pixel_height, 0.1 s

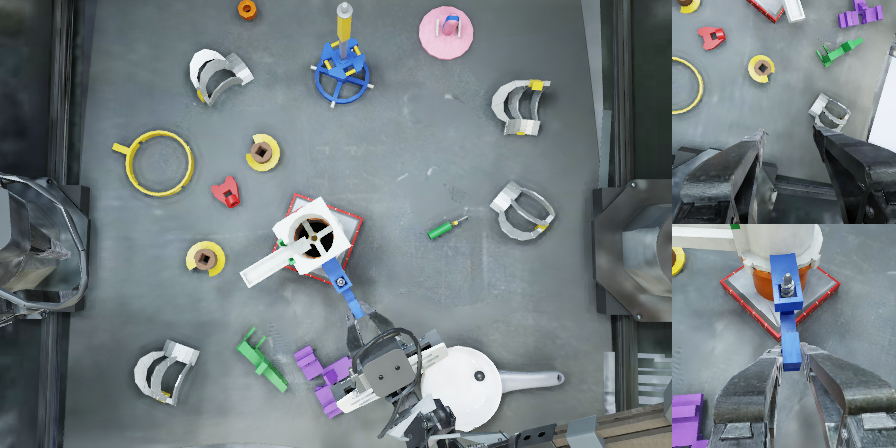R 31 649 -83, -40 57 72, 87 0 49, 13. L -275 475 -24, 45 89 -8, 30 -23 -92, 35. Camera 721, 0 100 6, 100 0 0

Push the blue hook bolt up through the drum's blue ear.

R357316085507498508487 L061275246500500500501
